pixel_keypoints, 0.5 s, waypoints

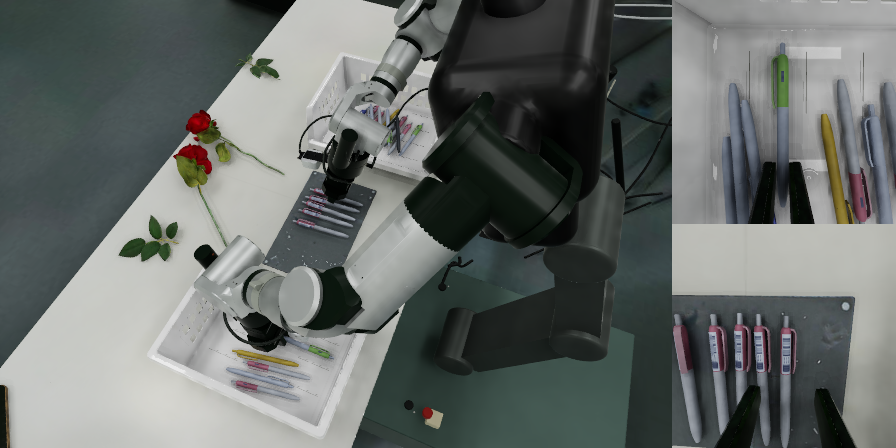R 3 -85 1221, -19 47 86, 38 -77 51, 46. L -116 235 1021, 31 63 71, -38 77 -51, 10. Camera 1007, 0 -55 -84

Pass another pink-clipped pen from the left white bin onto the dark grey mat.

R511409500495466498507434502 L421623502441680498450653505
